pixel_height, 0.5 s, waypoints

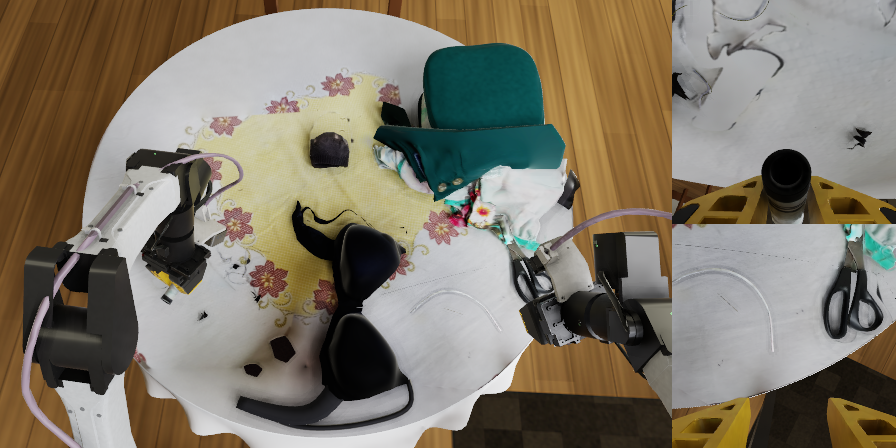R 308 751 239, -16 92 37, 92 0 39, 38. L -254 850 314, -16 94 -30, 87 0 -49, 18. Camera 904, 1 90 45, 100 -1 0

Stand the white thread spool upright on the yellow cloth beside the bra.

R546308153500500500501 L208247078559500467495
